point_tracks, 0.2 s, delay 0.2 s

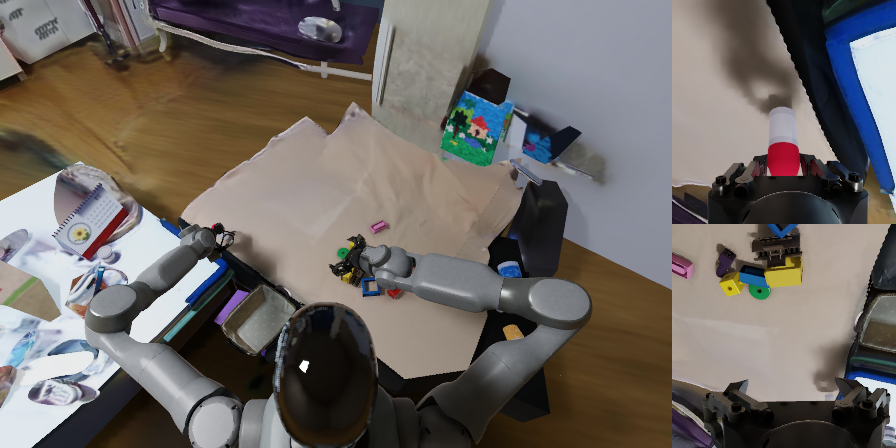R 9 88 1183, -43 -6 90, -59 78 -23, 96. L -457 19 1452, -10 -15 98, -86 52 -1, 35. Camera 1265, 0 -57 -82
0: (357.3, 257.6, 1.075)
1: (349.6, 237.7, 1.196)
2: (327.8, 267.2, 1.170)
10: (209.9, 234.6, 1.334)
11: (210.9, 232.6, 1.452)
12: (223.1, 225.3, 1.452)

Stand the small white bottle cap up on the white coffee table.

0: (357.3, 257.7, 1.075)
1: (349.6, 237.7, 1.196)
2: (327.8, 267.1, 1.170)
10: (168.3, 248.5, 1.355)
11: (167.5, 243.9, 1.464)
12: (172.7, 241.7, 1.469)
